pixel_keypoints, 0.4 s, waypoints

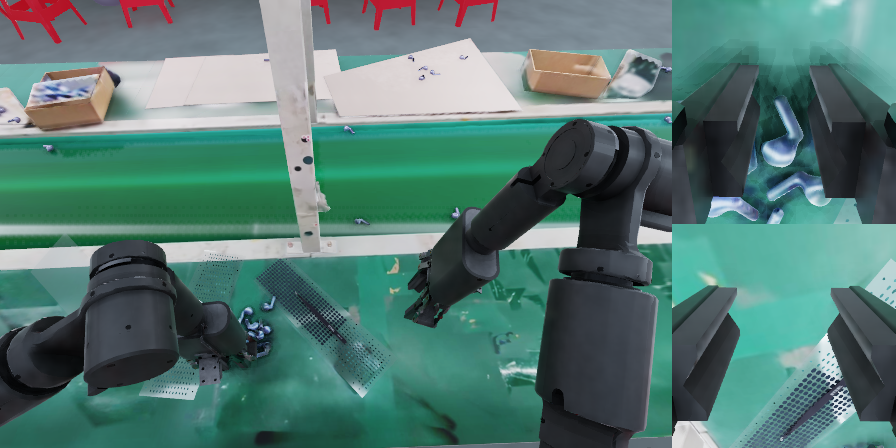R 131 126 549, -18 53 83, -23 80 -56, 39. L -176 234 566, 1 58 82, -99 11 -6, 21. Base. Camera 613, -1 -58 -81

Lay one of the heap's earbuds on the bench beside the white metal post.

R612568500580587503577639497 L378674511386707508413701509 B500500501
